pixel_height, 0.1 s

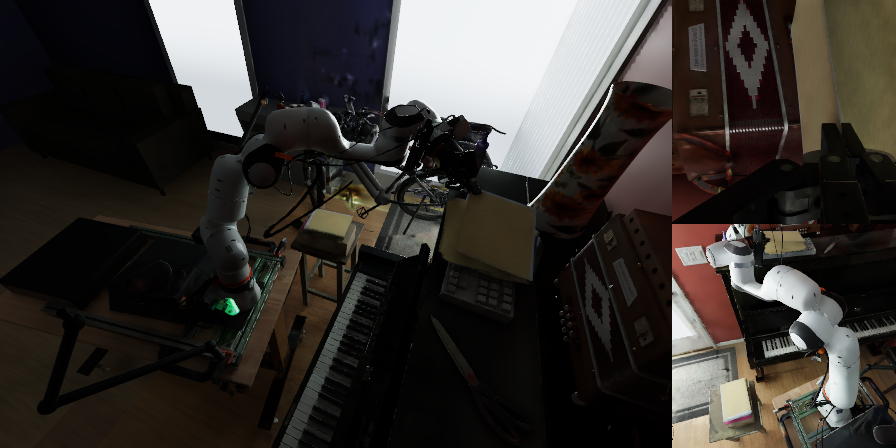R 340 449 573, 30 19 -94, -8 98 17, 4. Camera 1102, 0 70 71, 100 0 0

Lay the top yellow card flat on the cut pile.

R474193644507497511516
